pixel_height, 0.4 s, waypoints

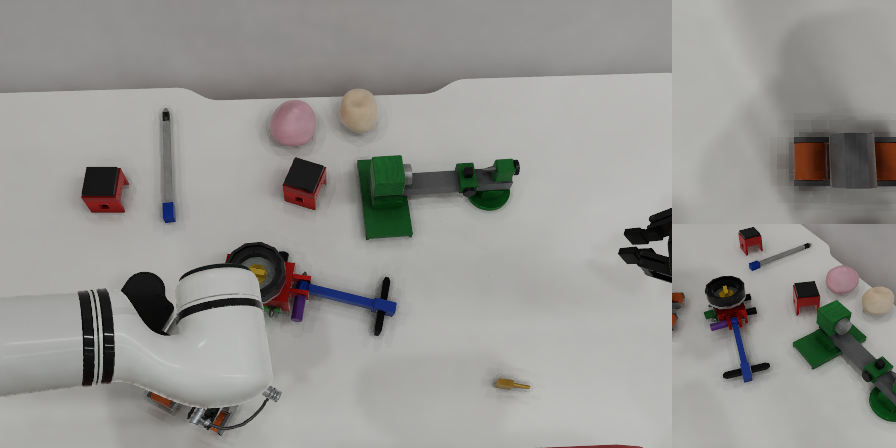R 297 606 278, -61 75 27, 41 0 91, 17. L -128 755 168, -15 98 8, 45 0 89, 28. Camera 796, 0 90 45, 100 0 0

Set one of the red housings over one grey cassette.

R638245191500500500499 L220393040500500500515
